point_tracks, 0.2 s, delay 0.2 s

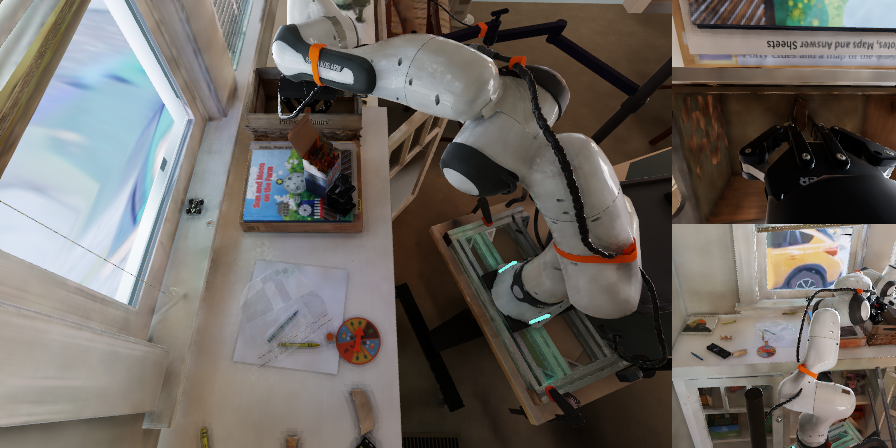R -81 -286 943, -7 57 82, -100 -7 -4, 24. Camera 744, 0 -45 -89
0: (307.7, 85.6, 0.844)
1: (315.2, 124.6, 0.943)
2: (299.9, 123.4, 0.942)

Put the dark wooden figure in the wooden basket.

0: (308.6, 85.4, 0.845)
1: (312.0, 123.9, 0.944)
2: (305.0, 123.4, 0.943)
